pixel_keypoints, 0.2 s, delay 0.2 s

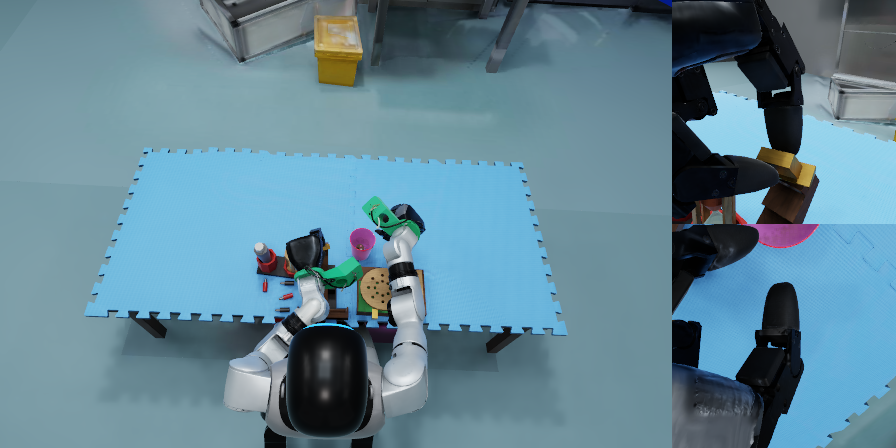R 122 7 1124, -55 32 78, 33 -77 55, 26, tips 6 70 125, 3 104 119, -42 46 51. L -40 65 1077, 22 2 98, 3 100 -3, 10, tips -3 -81 125, -4 -98 121, -46 -48 60. Camera 1105, 2 -52 -85

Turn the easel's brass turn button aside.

R575482500542516498547493502t500501500i500500500 L474538499484543500485531500t500500500i500500500
